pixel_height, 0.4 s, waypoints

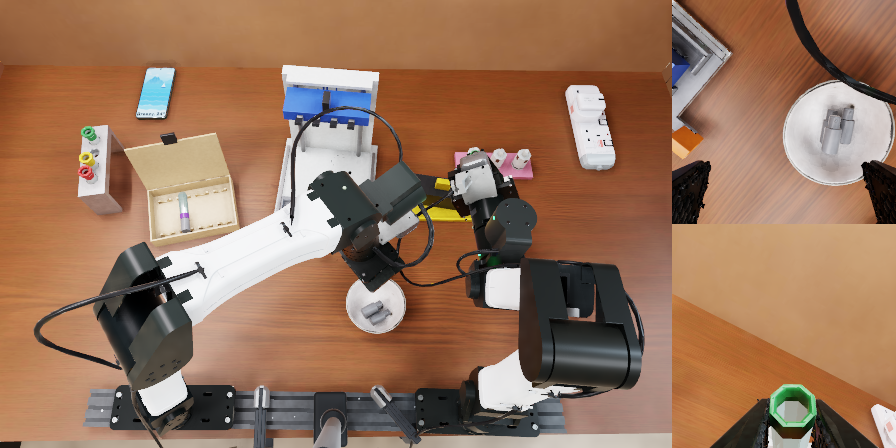R 245 712 447, -4 7 100, 89 -46 6, 17. L 48 732 272, 16 98 11, 61 -1 -80, 75. Camera 886, 0 91 41, 100 0 0

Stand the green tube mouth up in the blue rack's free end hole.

R448156173495483509483 L328184212502476493501
